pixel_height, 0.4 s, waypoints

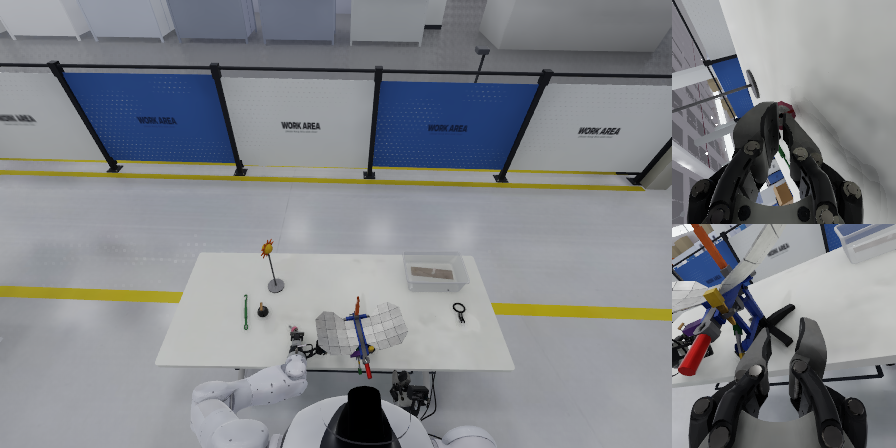R 231 1176 405, -10 -2 99, 91 39 11, 27. L -162 1297 612, -7 45 89, -6 89 -45, 3. Camera 1323, 0 71 70, 100 0 0

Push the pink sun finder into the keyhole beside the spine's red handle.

R399373148 L296329064501500500497
